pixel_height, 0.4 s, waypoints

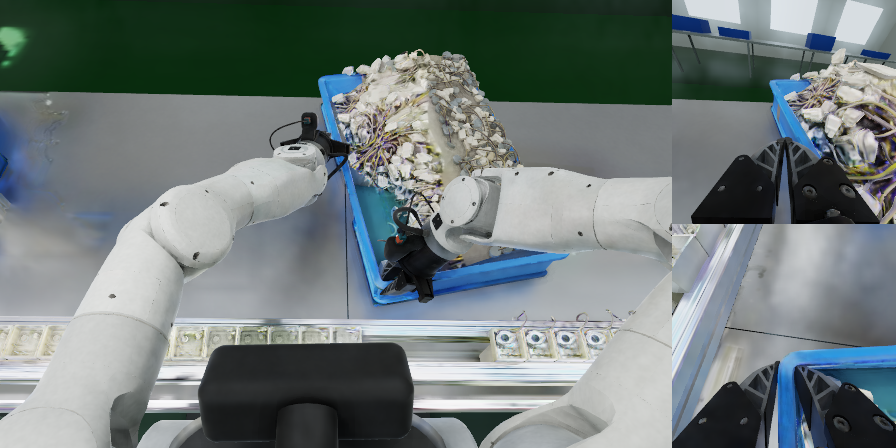R 124 764 362, -47 87 -13, -17 5 98, 15. L -3 753 731, 20 46 87, 98 -14 -15, 0. Camera 850, 3 84 55, 100 -3 0

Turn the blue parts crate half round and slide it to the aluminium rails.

R389288084500500499498 L319156081491510486500
